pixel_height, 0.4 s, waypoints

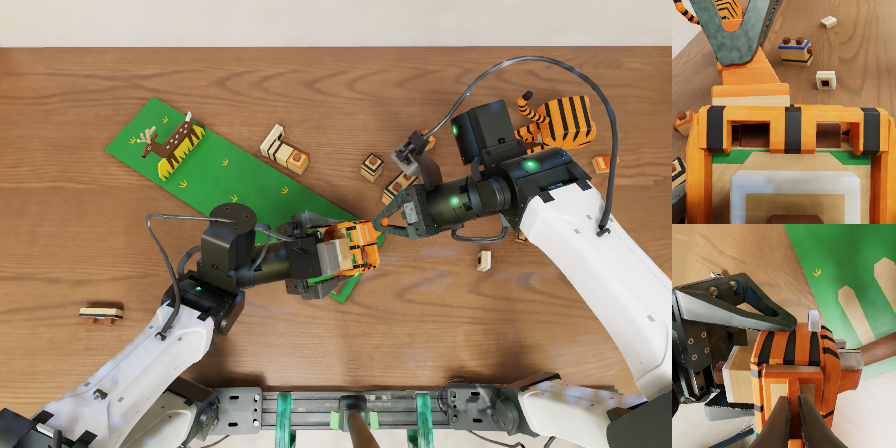R 67 572 198, -77 64 -3, 59 73 34, 5. L 11 618 172, 91 33 26, 19 25 -95, 78. Camera 784, 0 95 33, 100 0 0

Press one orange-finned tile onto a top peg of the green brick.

R376234207500505496495 L345245180505502496460
